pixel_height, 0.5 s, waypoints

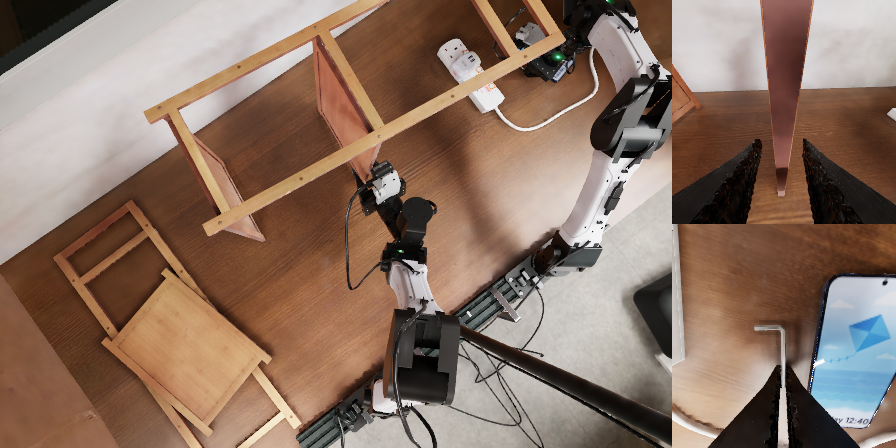R 505 936 496, -9 99 6, 63 2 78, 3. L 71 835 216, -48 26 84, 87 -1 50, 45. Camera 950, 1 99 11, 100 -1 0

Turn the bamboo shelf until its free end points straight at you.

R532069024502499501521 L364168116499500501455
